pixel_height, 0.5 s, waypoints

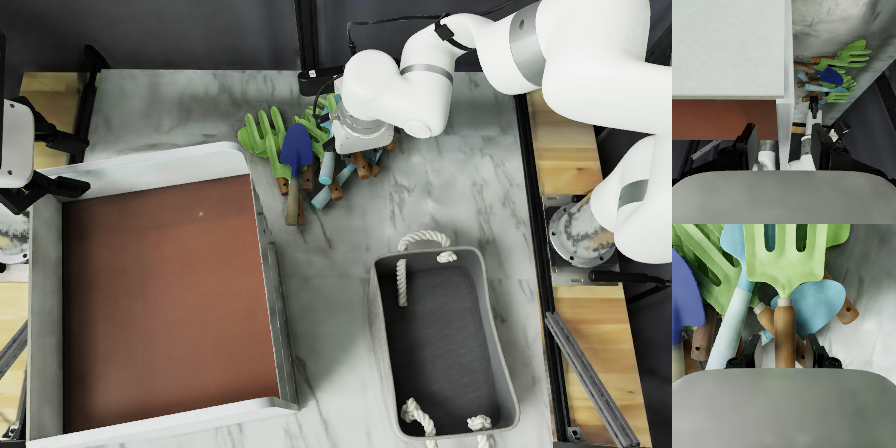R 42 921 477, -2 99 10, 98 0 22, 42. L -317 603 294, 64 76 11, -18 0 98, 51. Camera 1007, 0 94 34, 100 0 0

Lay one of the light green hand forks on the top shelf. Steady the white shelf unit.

R360158067500501500458 L082169395500501500457
